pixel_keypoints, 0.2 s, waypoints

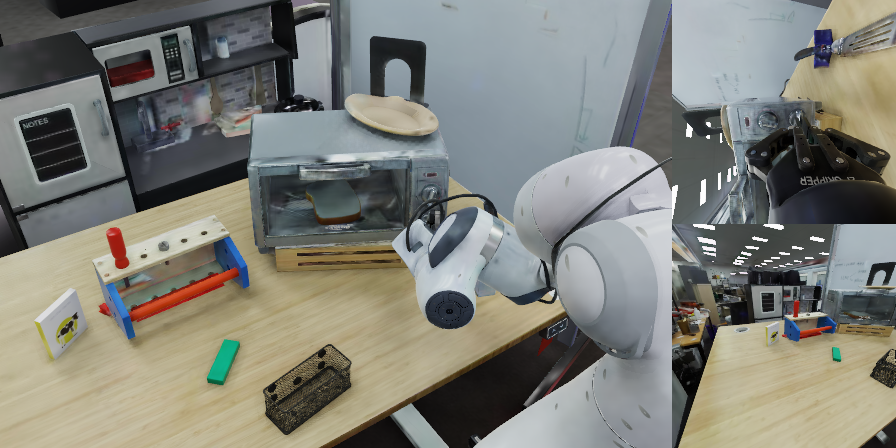R 186 9 1248, 7 -34 94, -2 94 34, 10. Camera 915, 0 -78 -63

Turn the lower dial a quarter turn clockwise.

R598541506594493505593519506
